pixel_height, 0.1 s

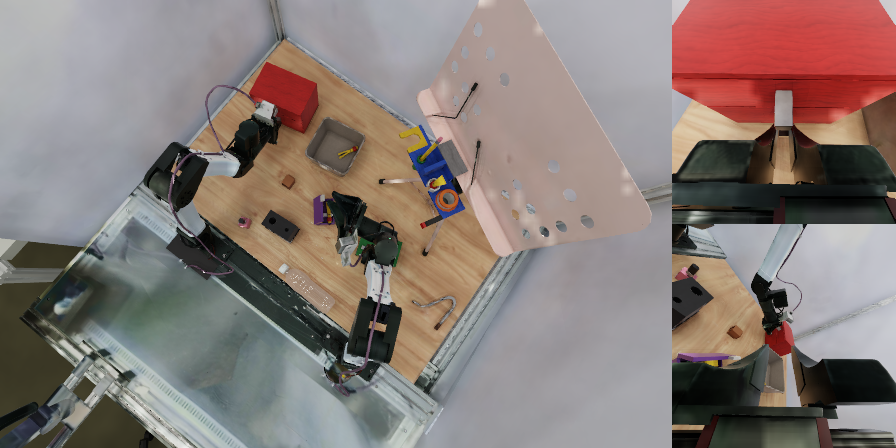R 1 859 197, -90 -10 42, 28 -87 40, 34. L -195 1037 520, 40 33 86, 91 0 -42, 14. Camera 1087, 1 99 15, 100 -1 0

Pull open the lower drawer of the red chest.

R333201228500500500499 L276125049500502500486
